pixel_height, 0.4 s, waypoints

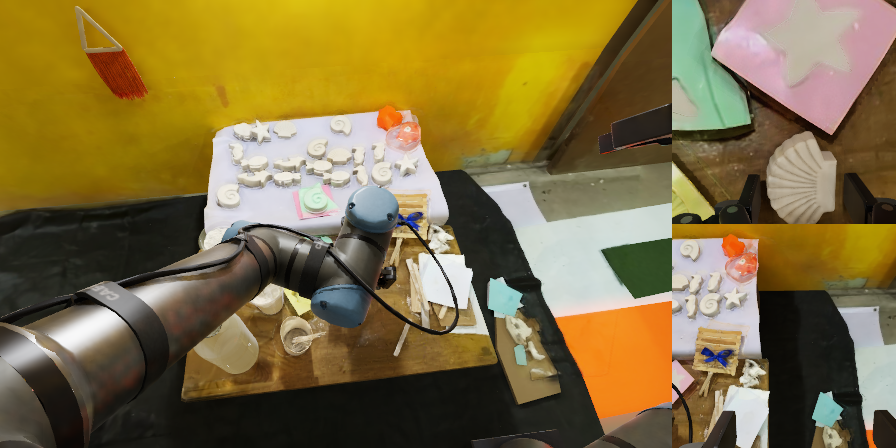R 362 293 293, -4 86 50, 99 -2 10, 87. L 49 703 262, 0 100 0, 100 0 -6, 58. Camera 732, 0 85 52, 100 0 0

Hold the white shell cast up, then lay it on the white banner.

L358290017499500500501
